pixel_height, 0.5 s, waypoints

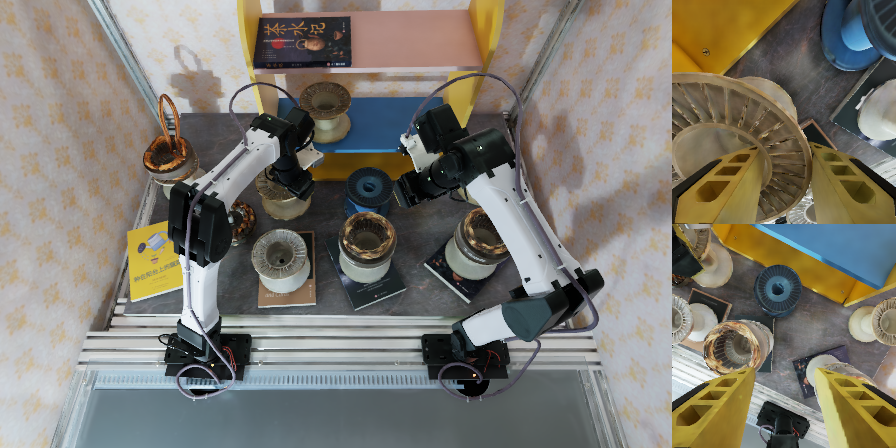R 163 667 448, -16 92 35, 90 0 43, 56. L -111 812 548, 9 99 8, 80 -3 -59, 37. Camera 949, -1 87 48, 100 1 0

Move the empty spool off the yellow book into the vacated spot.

R418191282500500500501 L302196096501500502463
